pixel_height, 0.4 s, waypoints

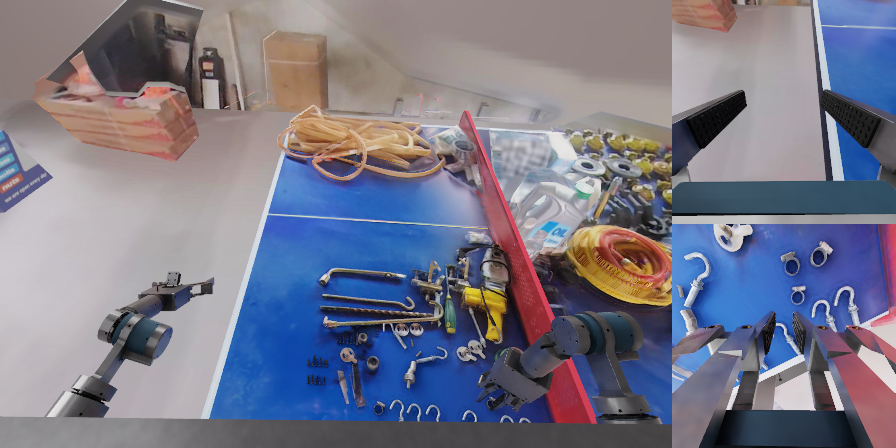R 371 830 213, 0 100 0, 81 0 -59, 23. L -395 797 519, -1 69 72, 100 0 1, 93. Base. Camera 898, 1 73 69, 100 -2 0

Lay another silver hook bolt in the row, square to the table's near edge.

R452365067499561499505 L196280101 B500500500
